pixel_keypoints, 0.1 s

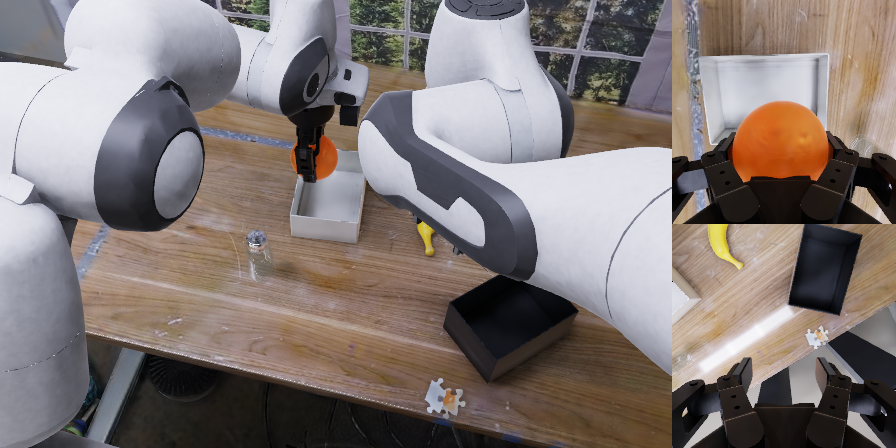R 131 5 870, 1 60 80, 68 58 -45, 57. L -36 -107 1147, 3 59 81, -15 80 -58, 70. Camera 1003, 0 -59 -80

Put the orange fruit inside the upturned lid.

R617408500581477501629535499 L490315516487420518495369511
